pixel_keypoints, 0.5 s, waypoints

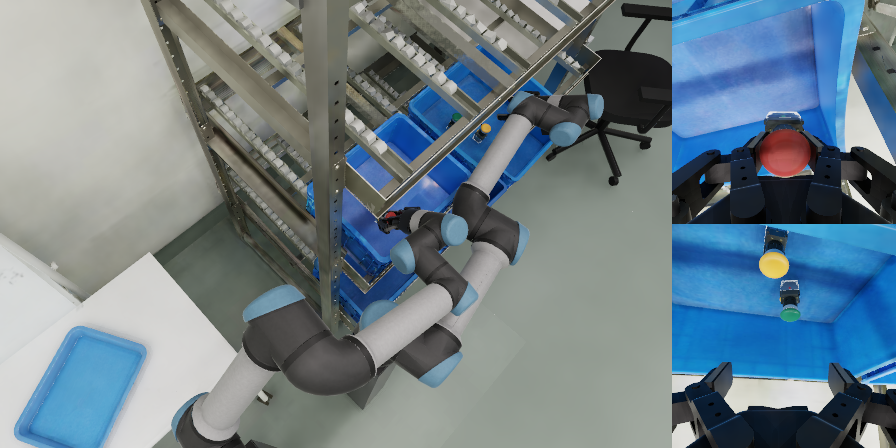R 583 -401 1590, -69 -16 70, -55 76 -36, 85. L 155 -20 1369, -46 -13 88, -82 43 -37, 31. Camera 1476, 0 -47 -88

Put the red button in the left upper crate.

R702327500675312501660345499 L577493518550485520555481511
